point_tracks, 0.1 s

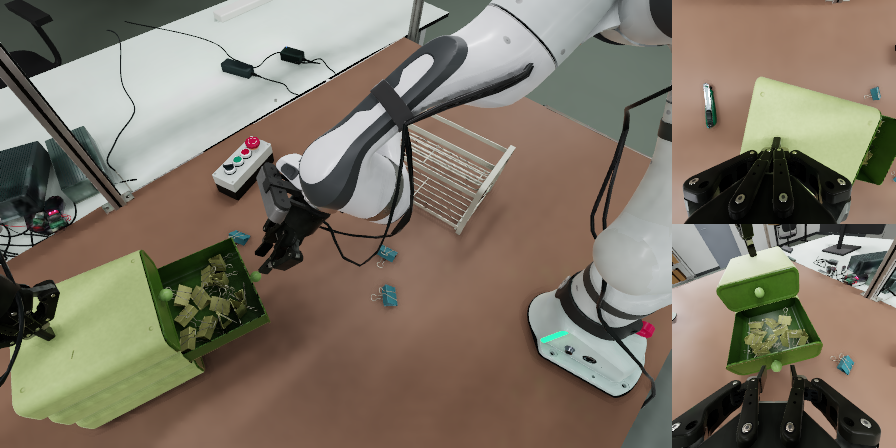R -142 71 715, -62 67 42, -31 -69 65, 42. L -438 164 548, 0 56 83, 72 -57 38, 0. Camera 780, 0 -56 -83
0: (299.0, 219.2, 0.665)
1: (266.9, 272.4, 0.695)
2: (261.3, 248.5, 0.735)
10: (-19.7, 302.2, 0.449)
11: (52.1, 328.0, 0.552)
12: (38.1, 337.3, 0.544)

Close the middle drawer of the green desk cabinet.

0: (305.1, 227.4, 0.691)
1: (271.3, 278.9, 0.713)
2: (260.1, 254.6, 0.745)
10: (-14.3, 304.7, 0.456)
11: (55.6, 329.9, 0.559)
12: (42.2, 339.0, 0.552)
